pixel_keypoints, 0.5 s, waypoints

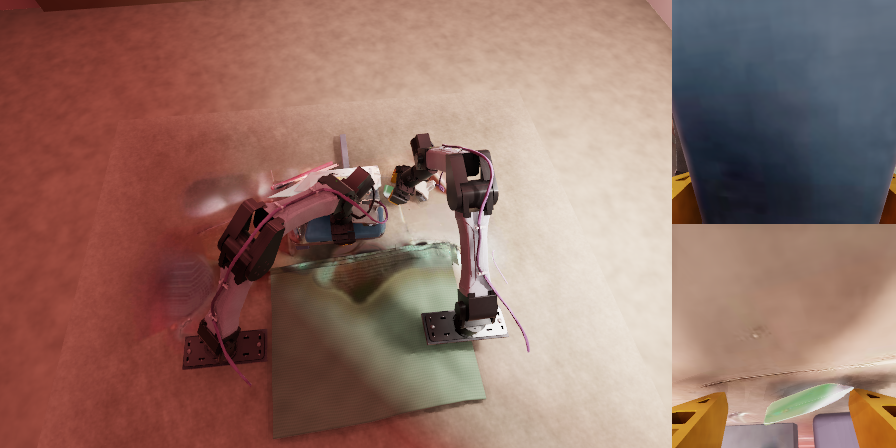R 195 -116 1212, -46 31 83, -19 88 -44, 66. L 24 -1 1035, 9 28 96, 8 95 -29, 80. Camera 948, -2 -46 -89

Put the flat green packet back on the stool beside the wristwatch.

R578430501557439499555466503 L505480500510520503507481497
